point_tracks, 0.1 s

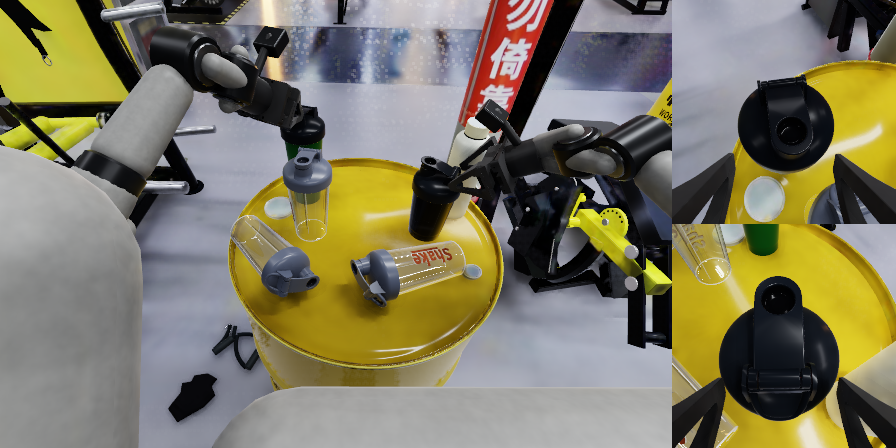R 234 -91 622, -67 15 72, 51 -61 60, 70. L -97 -212 625, 35 -6 93, 89 34 -31, 63. Base. Camera 545, 1 -70 -71
0: (531.2, 156.6, 0.535)
1: (453.6, 188.5, 0.595)
2: (467.4, 163.5, 0.649)
10: (246.3, 91.4, 0.513)
11: (303.6, 116.6, 0.612)
12: (266.5, 106.4, 0.638)
base: (0.000, 0.000, 0.000)

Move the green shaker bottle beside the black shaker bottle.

0: (550.1, 149.4, 0.516)
1: (467.8, 182.9, 0.576)
2: (481.3, 157.1, 0.631)
10: (254.4, 95.6, 0.533)
11: (308.8, 119.4, 0.632)
12: (272.3, 109.3, 0.658)
